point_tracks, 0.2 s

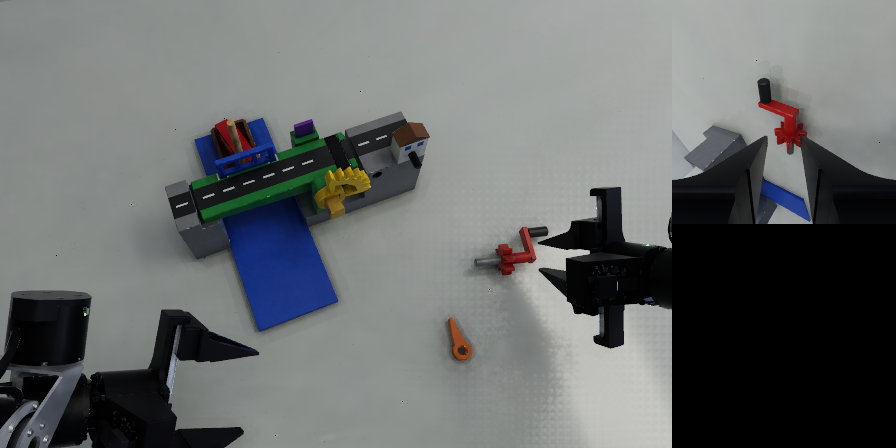R 250 39 616, -39 -7 92, 8 99 11, 30. L -97 169 524, 78 11 61, 20 -98 -9, 82. Camera 636, 0 -42 -91
0: (642.7, 273.5, 0.506)
1: (547.6, 236.3, 0.613)
2: (549.0, 277.7, 0.619)
10: (114.3, 405.0, 0.450)
11: (248.8, 344.1, 0.519)
12: (229.9, 440.3, 0.528)

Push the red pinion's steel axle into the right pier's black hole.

0: (635.5, 275.7, 0.514)
1: (541.6, 239.7, 0.621)
2: (543.7, 280.6, 0.626)
10: (114.5, 404.6, 0.450)
11: (248.9, 343.2, 0.519)
12: (229.8, 440.7, 0.528)
